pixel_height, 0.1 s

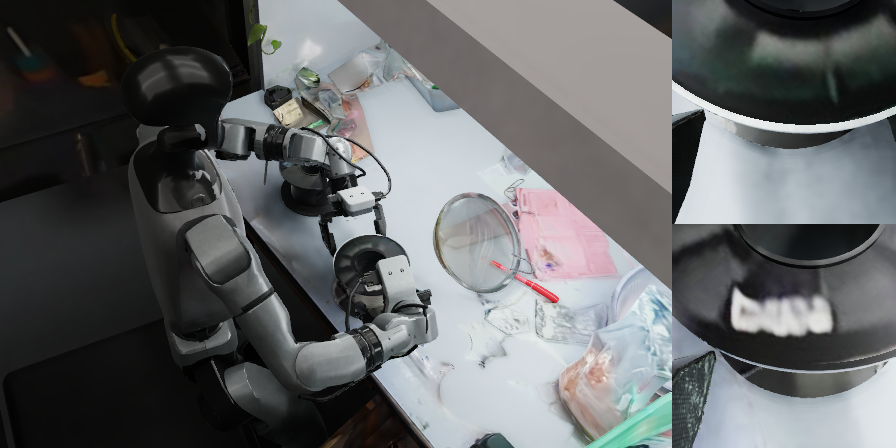R 80 1148 802, -27 64 72, 94 2 33, 82. L 40 1154 915, 23 70 -68, -94 -3 -34, 82. Camera 1199, 0 76 64, 100 0 0

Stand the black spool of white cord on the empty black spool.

R379276084505494499500 L356237085496504494500
